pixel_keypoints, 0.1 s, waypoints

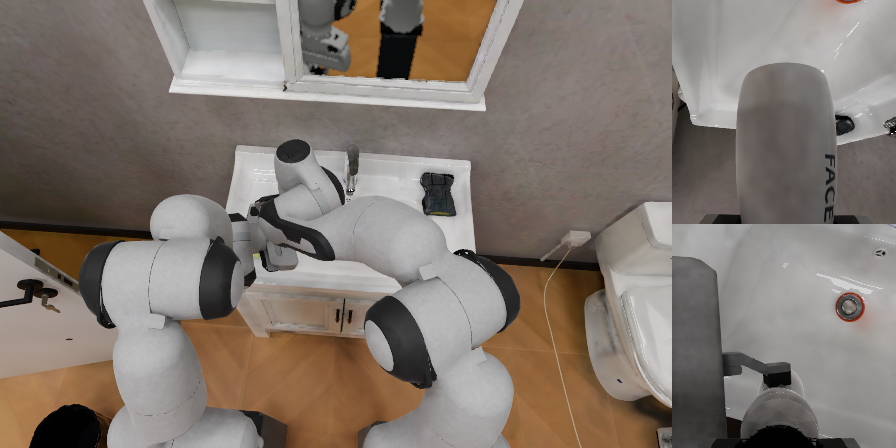R -89 -15 1092, -1 46 89, 98 -18 11, 30. L -93 24 1156, 91 -8 40, -27 -85 45, 34. Camera 1185, 1 -47 -89

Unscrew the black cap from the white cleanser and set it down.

R463455499463494499469488499 L423519500465508493467518507
